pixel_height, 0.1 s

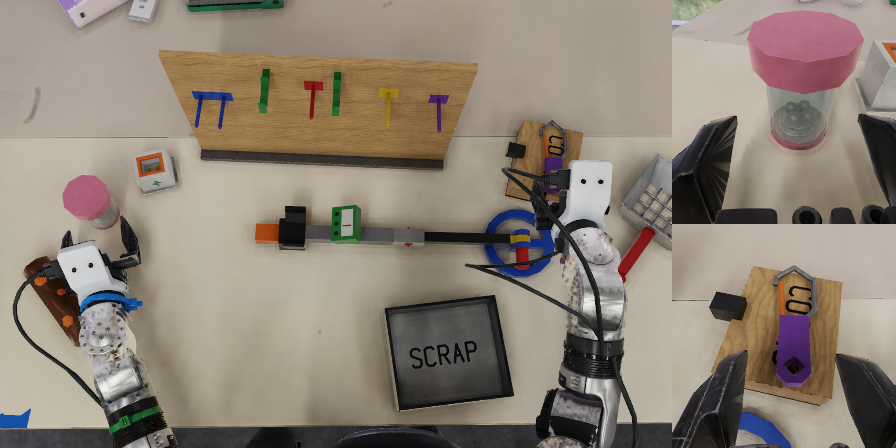R 296 888 328, 1 57 82, 100 0 -2, 51. L -321 915 269, -28 28 92, 96 0 29, 69. Camera 959, 0 96 29, 100 0 0

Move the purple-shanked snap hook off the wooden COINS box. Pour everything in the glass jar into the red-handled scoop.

R558183071500500500499 L096231046500500500499
